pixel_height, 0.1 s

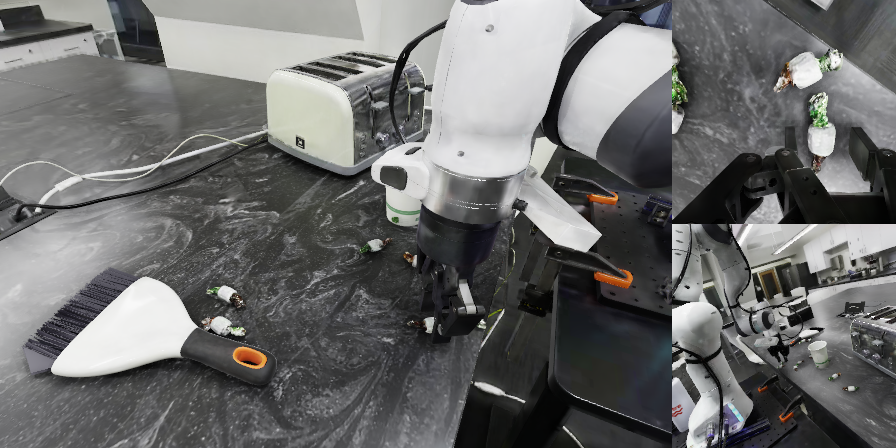R 118 366 307, 0 100 0, 9 0 -100, 44. Camera 385, 0 59 81, 100 0 0

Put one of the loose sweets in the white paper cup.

R433321017500500500501
